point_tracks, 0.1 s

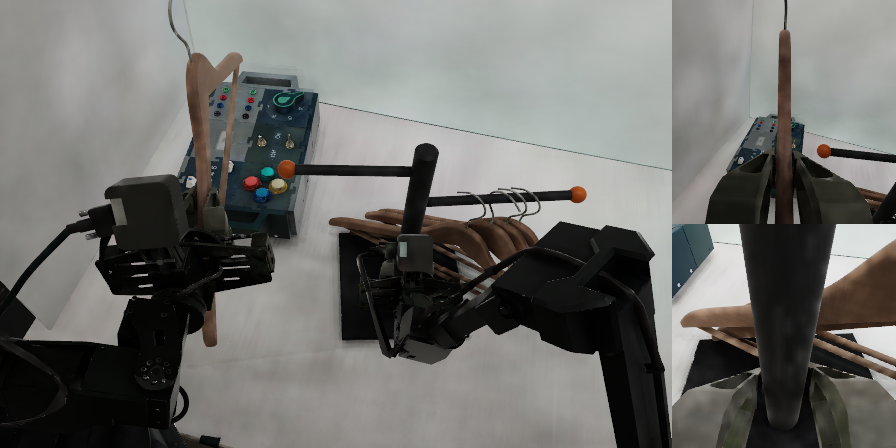R 112 63 881, 5 -44 90, 100 3 -4, 30. L -133 -26 540, -2 -67 74, 100 -8 -4, 12. Camera 835, 0 -57 -82
0: (409.8, 304.2, 0.774)
1: (389.0, 261.6, 0.882)
2: (419.6, 262.6, 0.881)
10: (181.3, 289.2, 0.452)
11: (219.7, 197.0, 0.539)
12: (188.7, 199.4, 0.541)

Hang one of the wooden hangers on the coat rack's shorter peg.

0: (402.5, 306.0, 0.772)
1: (382.9, 263.4, 0.879)
2: (406.8, 263.1, 0.879)
10: (198.0, 317.4, 0.487)
11: (225.4, 225.0, 0.573)
12: (206.7, 225.7, 0.573)
